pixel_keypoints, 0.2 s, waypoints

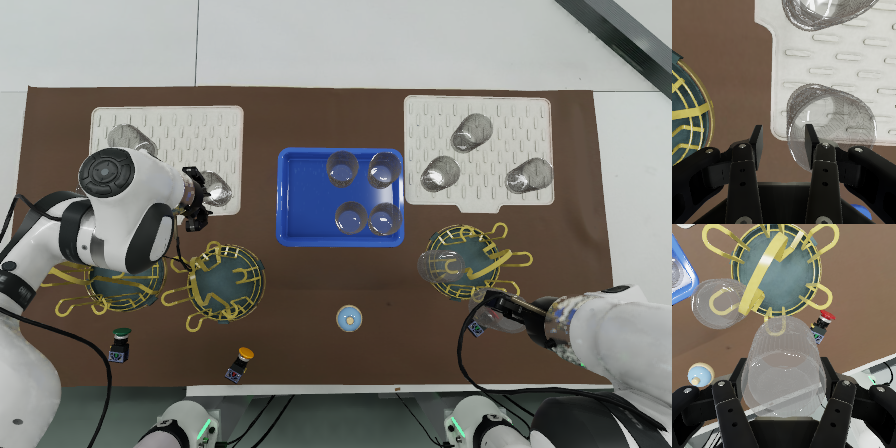R 311 156 586, -1 11 99, 91 42 -4, 68. L -305 -47 758, -3 6 100, -8 -99 6, 40. Camera 856, 2 -12 -99

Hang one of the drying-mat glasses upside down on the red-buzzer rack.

R698641568646614553670631557 L354461534375454528376486530
